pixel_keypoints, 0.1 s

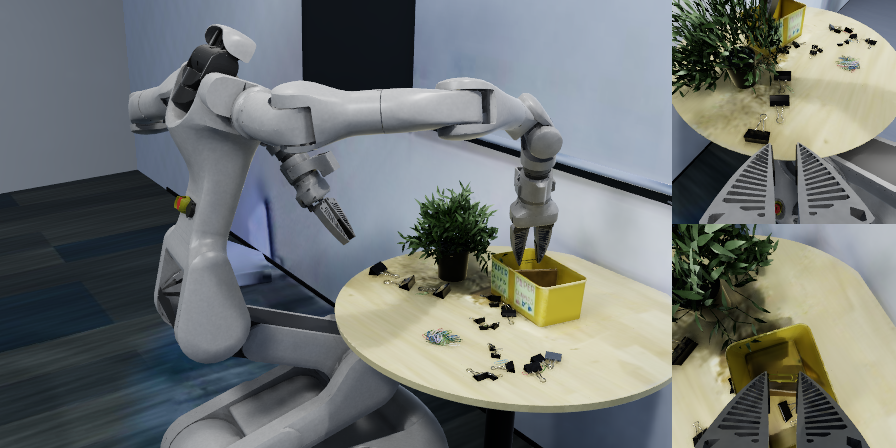R 449 78 1852, 8 79 61, 99 -12 3, 37. L 26 30 1982, 57 82 3, -40 31 -86, 29. Base. Camera 819, 0 -94 -34

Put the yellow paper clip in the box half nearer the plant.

R694510514680571513701568513 L483459500505524498515512502
